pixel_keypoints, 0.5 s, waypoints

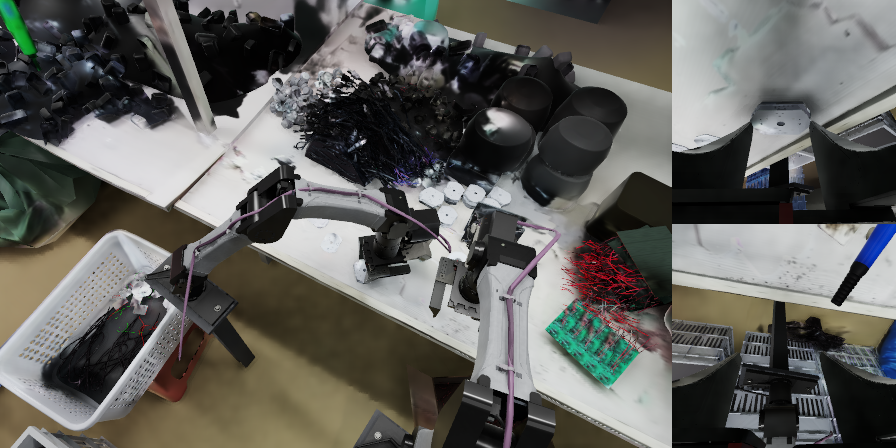R 242 184 776, 4 42 91, 95 27 -17, 86. L 77 109 974, -1 53 85, 17 84 -52, 61. Camera 908, 0 -53 -85

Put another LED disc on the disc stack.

R638616500594624500650651499 L535531501534594496526540506
